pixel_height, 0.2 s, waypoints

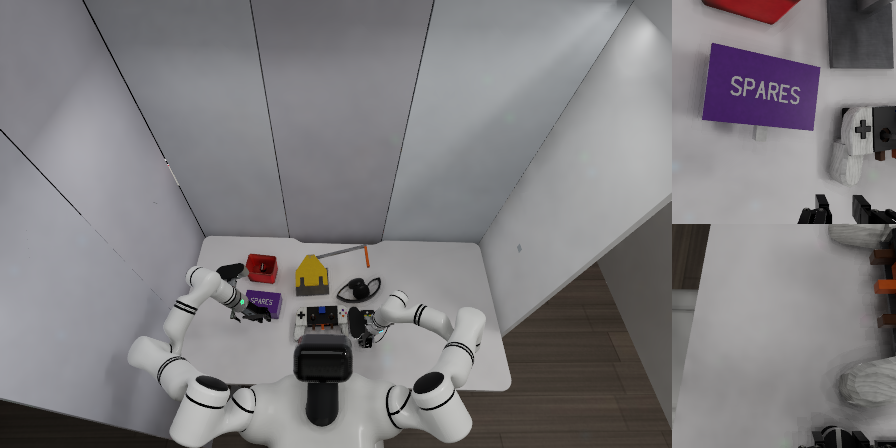R 112 1303 405, -21 98 -1, -6 -1 100, 27. L -224 1182 435, 37 93 1, 93 -37 0, 24. Camera 1337, 1 82 57, 100 -1 0

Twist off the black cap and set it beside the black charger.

R362340027500500500493 L264319154500500500499
